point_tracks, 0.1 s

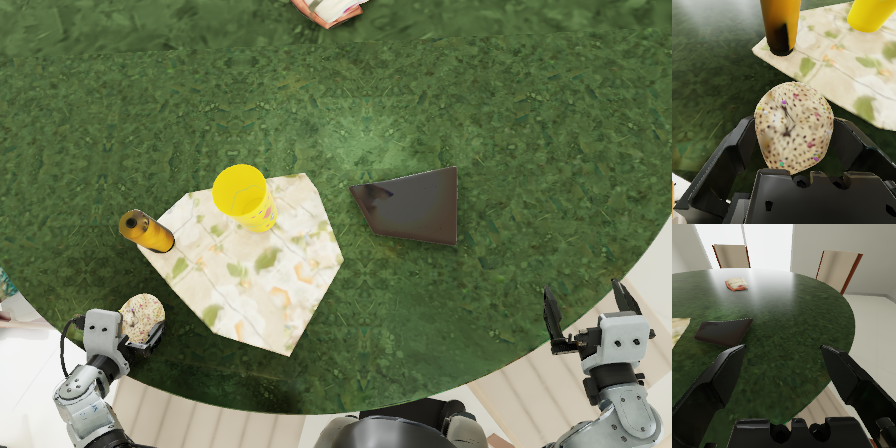R 332 89 678, -5 -84 54, 99 -11 -7, 82. L -333 165 866, 22 -51 83, 97 15 -17, 71. Camera 866, -11 -29 -95
0: (614.1, 380.2, 0.613)
1: (544.0, 294.2, 0.681)
2: (621.5, 286.8, 0.675)
10: (99.5, 372.8, 0.766)
11: (166.7, 325.0, 0.858)
12: (118.3, 315.3, 0.874)

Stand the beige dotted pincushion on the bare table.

0: (614.3, 380.3, 0.613)
1: (544.2, 294.1, 0.681)
2: (621.8, 286.8, 0.675)
10: (99.8, 376.3, 0.771)
11: (160.4, 327.9, 0.866)
12: (124.8, 320.9, 0.878)
